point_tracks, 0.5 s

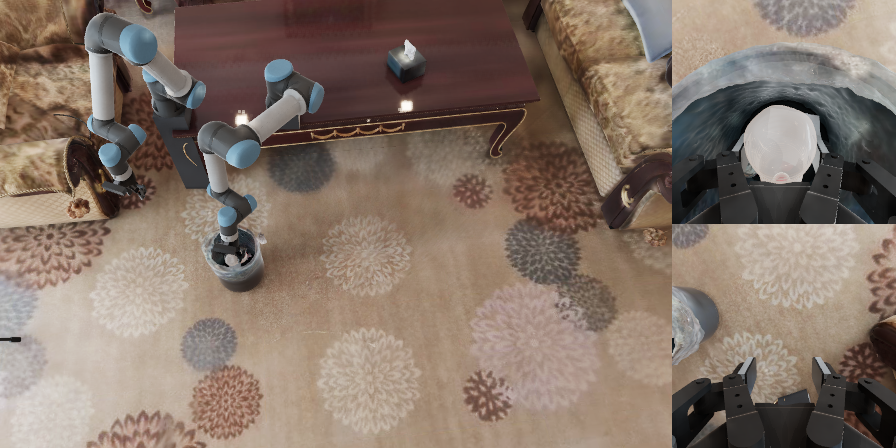R -825 -124 2194, 0 46 89, -94 -30 16, 50. L -466 156 2403, -6 67 74, -98 -19 10, 53. Camera 2444, 0 -47 -88
0: (125.4, 178.1, 2.088)
1: (143.2, 196.3, 2.189)
2: (128.1, 191.3, 2.200)
10: (230.3, 241.2, 2.315)
11: (224.9, 256.9, 2.407)
12: (240.4, 260.1, 2.400)

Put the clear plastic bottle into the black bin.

0: (125.3, 178.1, 2.087)
1: (143.1, 196.3, 2.188)
2: (128.0, 191.3, 2.199)
10: (231.1, 243.1, 2.333)
11: (229.9, 259.5, 2.423)
12: (236.9, 260.9, 2.419)
